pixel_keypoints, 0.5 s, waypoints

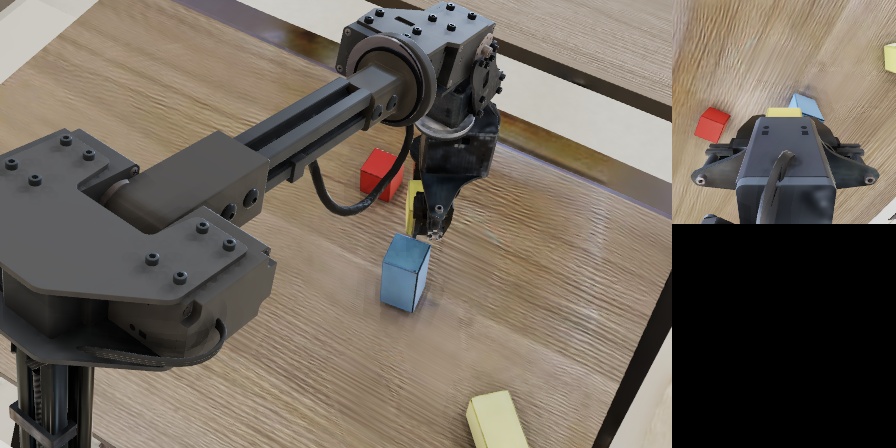R 68 -14 616, -1 59 81, -5 81 -59, 29. Camera 585, 0 -58 -81

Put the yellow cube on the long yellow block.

R682513381644632397655702406
